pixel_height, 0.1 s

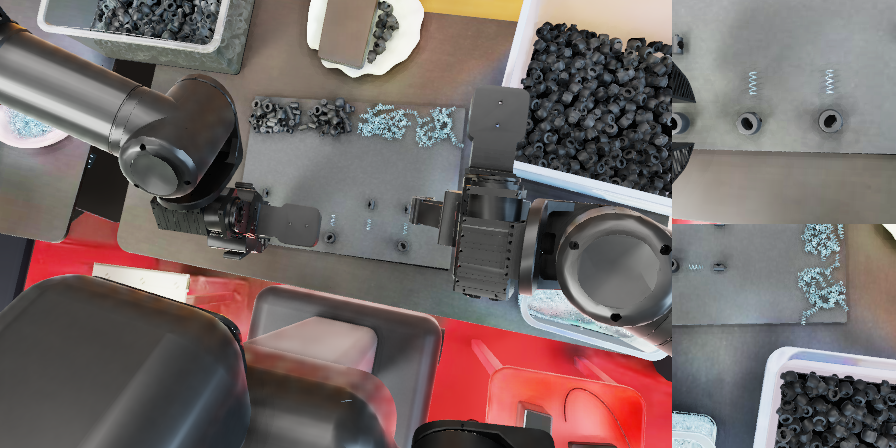R 61 670 80, 2 98 20, 99 0 -13, 94. L -246 801 76, -1 100 0, -15 0 -99, 25. Camera 850, -16 98 10, 99 16 0

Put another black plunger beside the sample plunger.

R474212181500500500500 L252228050501505499501
